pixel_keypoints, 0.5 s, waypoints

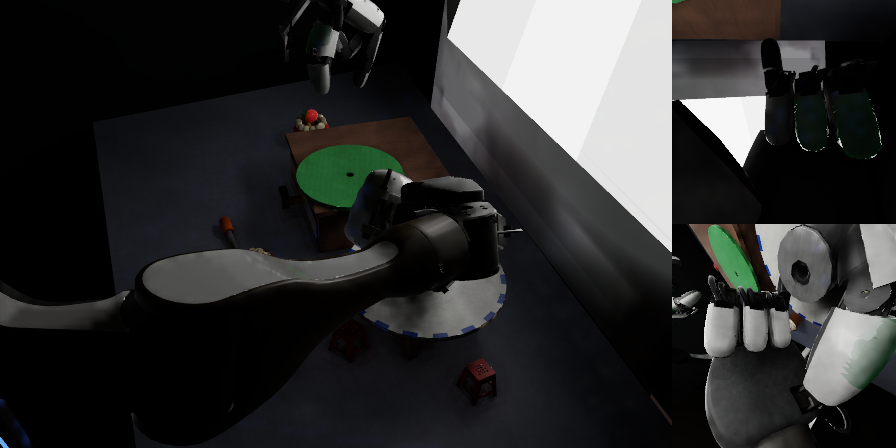R 107 44 824, 23 66 72, 57 51 -65, 56, tips 29 113 71, 31 33 77, 19 75 5, 35 73 -7, 50 72 -24. L 8 -217 1029, 32 95 6, 67 -27 69, 64, tips 37 -123 67, 38 -34 72, 19 -76 8, 34 -74 -5, 46 -74 -24. Camera 667, 0 -77 -64

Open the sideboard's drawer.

R571453501562524509612587493t499507500i499494501 L481176501524284502486295498t500501500i500498500
